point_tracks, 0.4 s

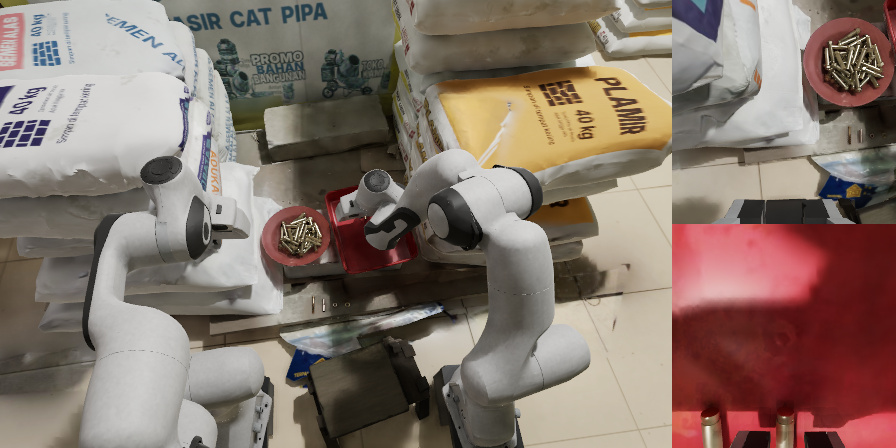R 96 -32 1368, -5 29 96, -97 23 -12, 16. L -286 36 942, 2 45 89, 100 -2 -1, 17. Camera 1302, -2 -50 -87
0: (369.6, 201.8, 1.254)
1: (370.3, 213.0, 1.370)
2: (359.9, 215.4, 1.366)
10: (192.9, 215.0, 0.835)
11: (218.2, 239.7, 0.942)
12: (201.8, 240.1, 0.942)

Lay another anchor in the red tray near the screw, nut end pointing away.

0: (369.6, 197.4, 1.233)
1: (370.8, 209.1, 1.350)
2: (359.4, 211.7, 1.346)
10: (192.8, 215.0, 0.835)
11: (218.3, 239.7, 0.942)
12: (201.6, 240.1, 0.942)
